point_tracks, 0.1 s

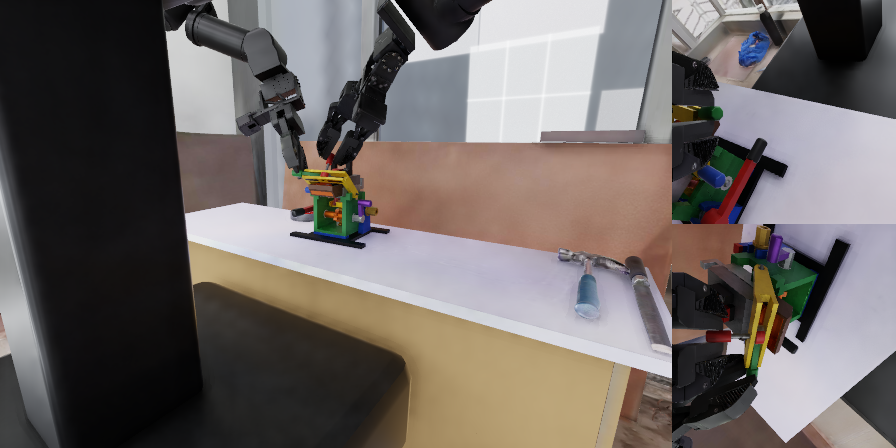R -9 -147 754, -41 58 70, -91 -36 -23, 13. L -85 -122 776, 22 89 -40, 30 33 90, 15. Camera 231, 0 -97 -25
0: (356.7, 111.3, 0.669)
1: (338.6, 159.2, 0.757)
2: (324.9, 153.1, 0.750)
10: (288.8, 127.9, 0.825)
11: (300.9, 173.1, 0.792)
12: (294.8, 165.7, 0.761)

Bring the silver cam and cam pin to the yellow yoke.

0: (356.5, 111.2, 0.669)
1: (335.9, 157.9, 0.756)
2: (327.5, 154.2, 0.751)
10: (287.7, 128.2, 0.824)
11: (298.8, 171.8, 0.785)
12: (295.2, 167.6, 0.767)
